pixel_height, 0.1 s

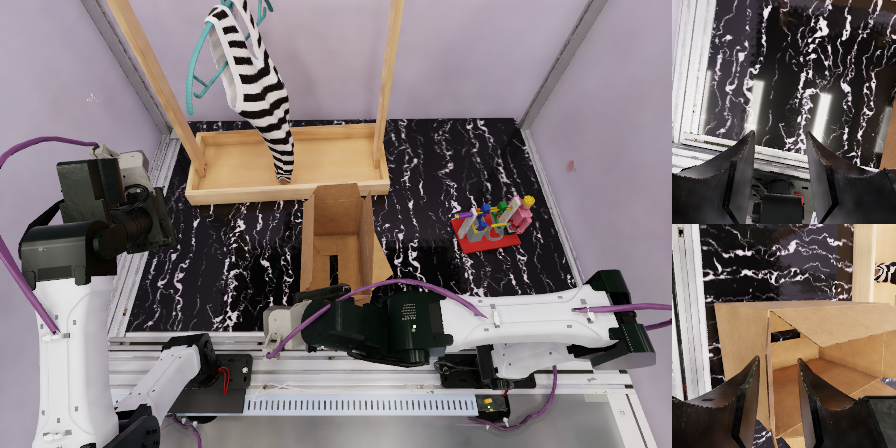R -42 635 205, -62 65 43, -1 -56 83, 30. L -333 566 316, -14 74 66, 98 1 19, 43. Camera 853, -1 86 51, 100 2 0

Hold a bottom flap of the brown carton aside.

R322304208499500497501 L160232291503501500501
